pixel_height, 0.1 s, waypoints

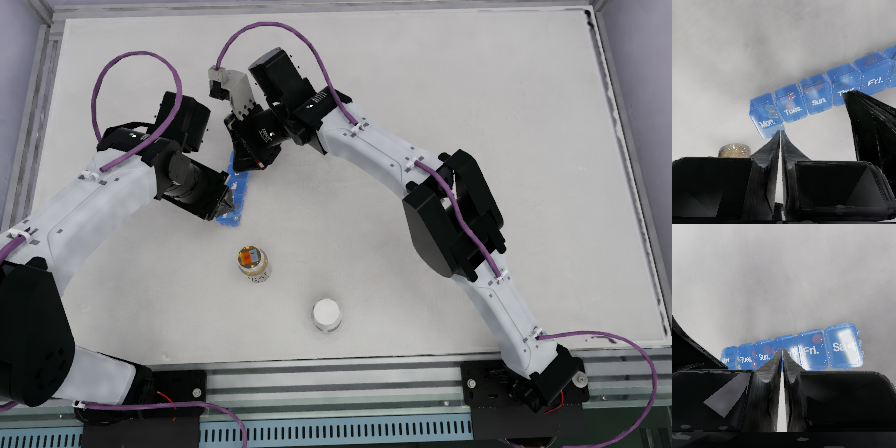R -173 756 347, -82 58 -5, 29 48 83, 0. L -184 747 266, 4 98 17, 46 -17 87, 0. Camera 795, 0 95 30, 100 0 0

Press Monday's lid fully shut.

R240167031500500496500 L228214027498499503500
